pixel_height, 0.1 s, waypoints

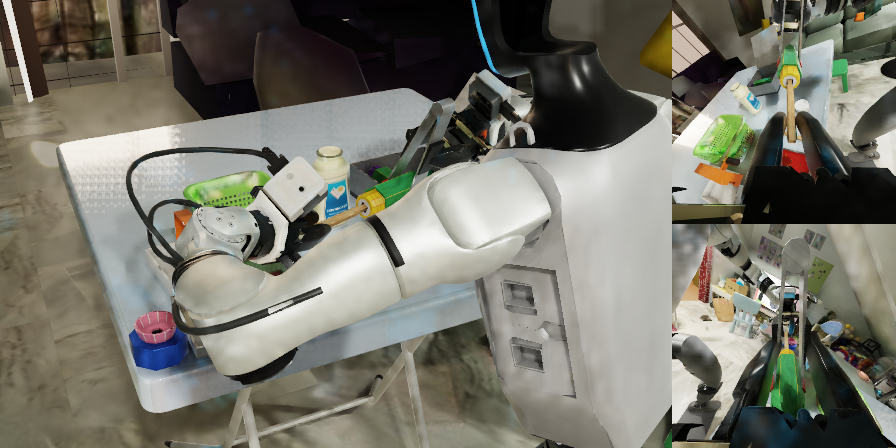R 105 375 852, -74 -1 -67, -61 -41 68, 34. L -21 429 769, 58 34 74, 62 41 -67, 9. Camera 571, 0 48 87, 100 0 0

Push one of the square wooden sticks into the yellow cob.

R424153196500500500466 L325223141500500500491
